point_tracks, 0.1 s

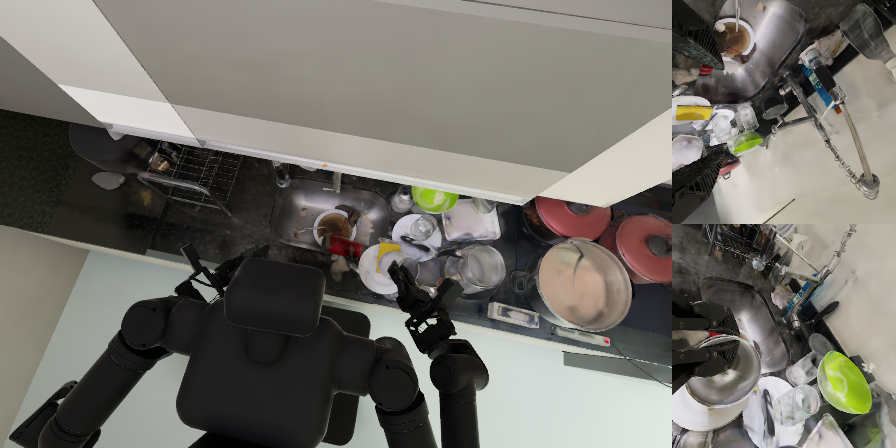R 176 120 967, -23 -60 77, 80 33 50, 7. L -199 57 959, 68 -56 47, 52 -9 -85, 95. Camera 1340, 0 -30 -95
0: (411.7, 295.2, 0.875)
1: (391.9, 263.0, 0.960)
2: (398.4, 265.5, 0.974)
10: (235.1, 268.6, 0.902)
11: (275.7, 242.4, 0.910)
12: (262.5, 244.0, 1.008)

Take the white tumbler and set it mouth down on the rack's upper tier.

0: (402.9, 297.3, 0.875)
1: (382.6, 262.1, 0.946)
2: (386.8, 263.6, 0.959)
10: (237.9, 269.1, 0.901)
11: (277.6, 242.4, 0.900)
12: (269.6, 247.9, 1.004)
